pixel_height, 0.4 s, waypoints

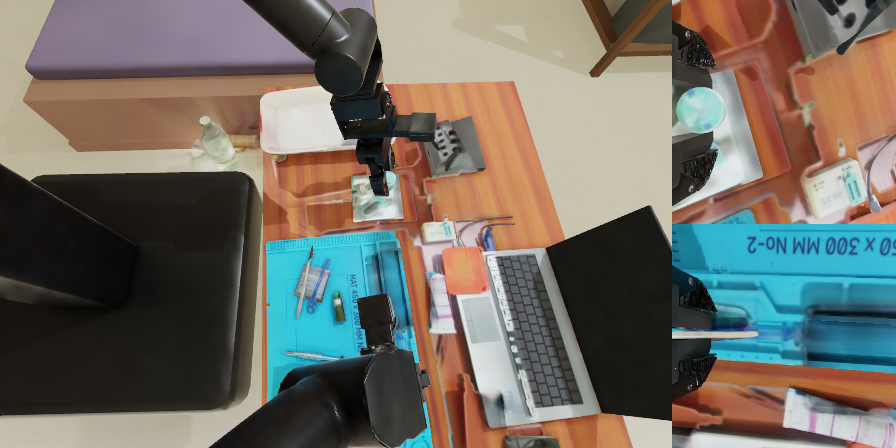R 131 681 -24, 31 95 3, 94 -31 13, 8. L 121 682 401, 32 94 -8, -23 0 -97, 39. Camera 714, 0 92 39, 100 0 0

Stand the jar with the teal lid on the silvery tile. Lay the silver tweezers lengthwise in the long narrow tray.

R406380031500500500512 L388182028500500499514
